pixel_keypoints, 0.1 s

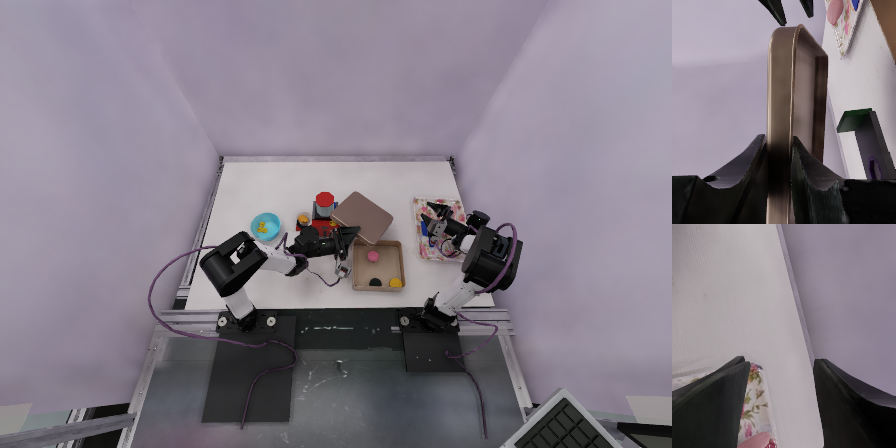R 343 -51 988, -76 -49 41, 26 -82 -50, 44. L 72 28 889, 97 -14 19, -11 46 88, 16. Camera 945, 1 -51 -86

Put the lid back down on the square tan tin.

R612502496579490500586467481 L487520500521515492522511508
